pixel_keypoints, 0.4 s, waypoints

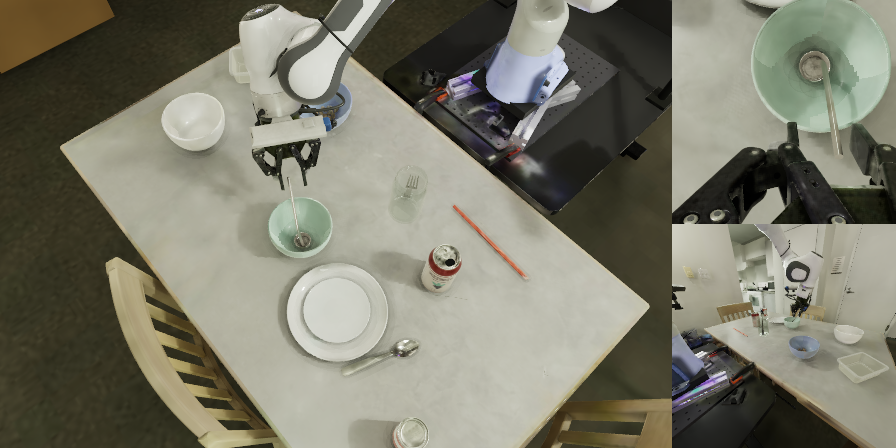R -89 -88 1033, 12 77 62, -98 21 -7, 42. Camera 994, 0 -47 -88

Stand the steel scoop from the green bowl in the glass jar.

R445364506458440503449443505
